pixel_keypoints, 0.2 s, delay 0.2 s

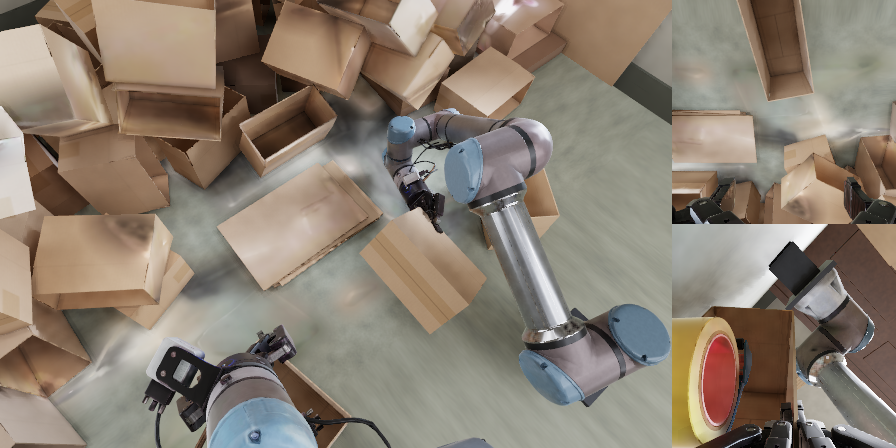R 266 16 1121, 28 74 -61, 61 -63 -48, 4. L -140 185 581, -31 5 95, -80 53 -28, 88. Camera 1127, 0 -46 -89

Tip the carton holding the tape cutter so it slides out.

R563483481578535478582530481 L407743500
